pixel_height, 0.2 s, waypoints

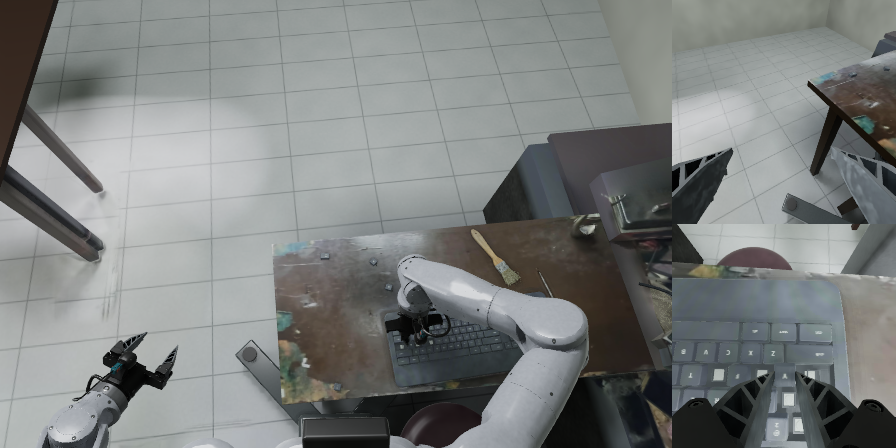R 212 1213 199, 5 91 -42, -99 -1 -14, 15. L -385 1062 171, 28 58 77, 93 1 -35, 78. Camera 1251, 1 91 40, 100 -1 0

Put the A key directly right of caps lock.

R412343037500500499496
